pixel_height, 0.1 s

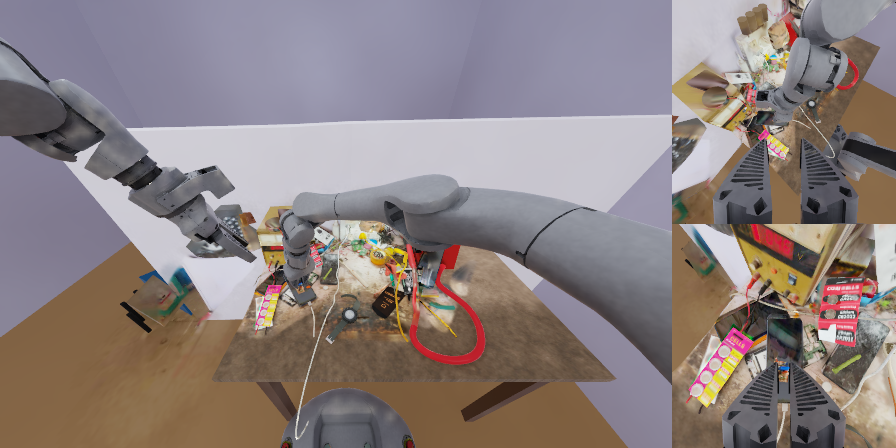R -153 613 465, -13 97 20, 84 0 54, 19. L -239 332 358, 32 92 24, 60 0 -80, 59. Base. Camera 663, -1 58 82, 100 2 0

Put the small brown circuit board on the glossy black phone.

R300284047500500500497 L246250331500500500502 B500500500
